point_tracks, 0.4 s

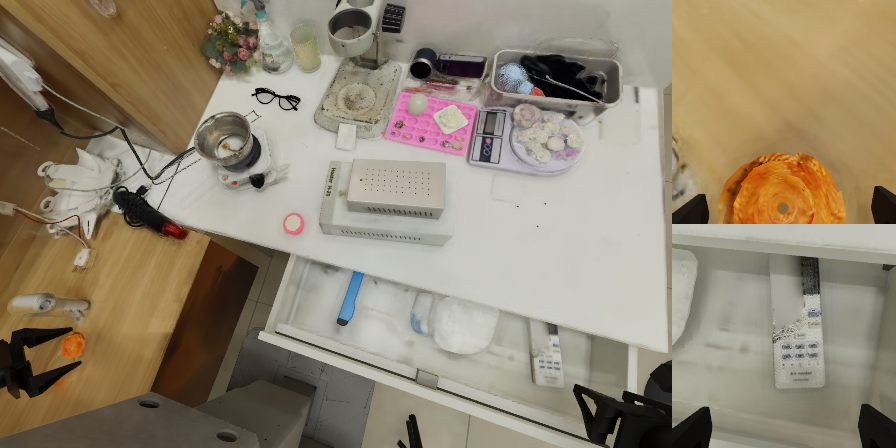R 420 269 460, 8 -12 99, 99 14 -7, 71. L -565 262 624, 71 -19 68, 53 78 -33, 77. Camera 613, -13 -31 -94
0: (690.0, 468.9, 0.341)
1: (574.8, 391.2, 0.463)
2: (635.7, 401.4, 0.457)
10: (-16.3, 378.8, 0.543)
11: (75.2, 369.2, 0.608)
12: (64.6, 327.2, 0.640)

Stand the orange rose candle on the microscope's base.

0: (690.0, 468.9, 0.341)
1: (574.6, 391.1, 0.463)
2: (636.1, 401.4, 0.457)
10: (-16.3, 378.7, 0.543)
11: (74.6, 366.6, 0.610)
12: (65.1, 329.2, 0.639)
